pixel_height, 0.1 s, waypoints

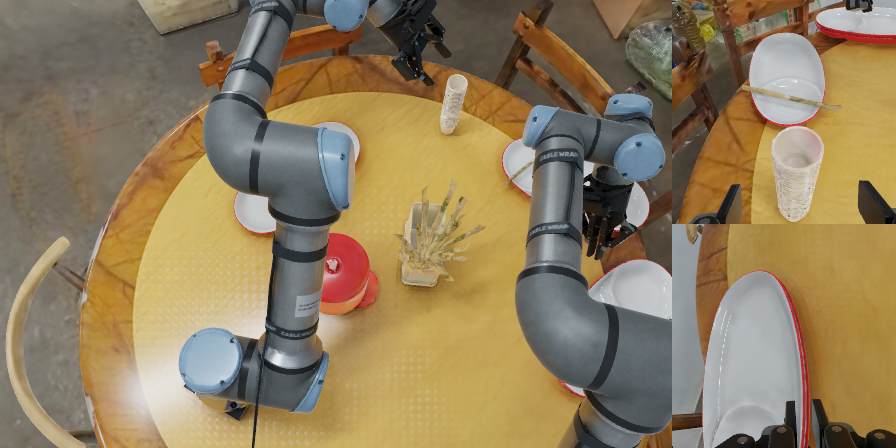R 530 1175 387, 2 78 -63, -61 51 61, 14. L 224 1103 777, 68 63 -38, -50 3 -86, 80. Camera 1316, 0 93 36, 100 0 0

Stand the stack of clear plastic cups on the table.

R595252142500500500499 L424052250500501500501
